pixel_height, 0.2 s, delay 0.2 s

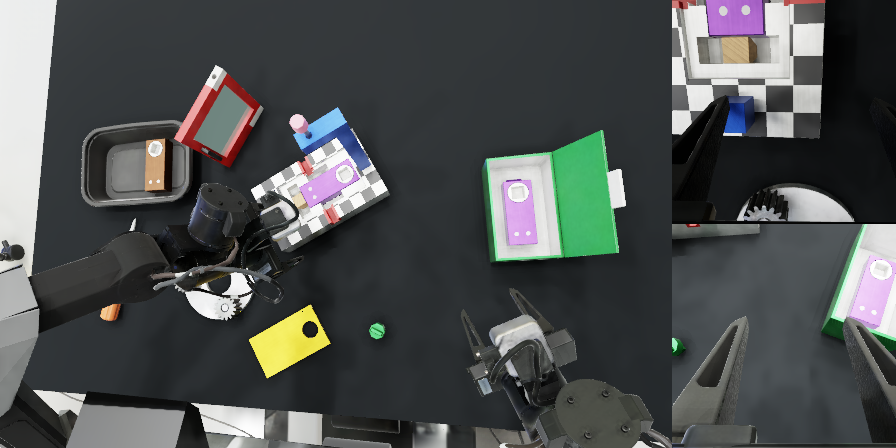R 61 554 -39, -34 58 74, 91 0 41, 55. L -232 654 64, 33 90 27, 45 10 -89, 83. Camera 730, -22 97 11, 98 22 0

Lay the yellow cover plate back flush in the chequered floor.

R491308176500500500501 L266315072501498485501
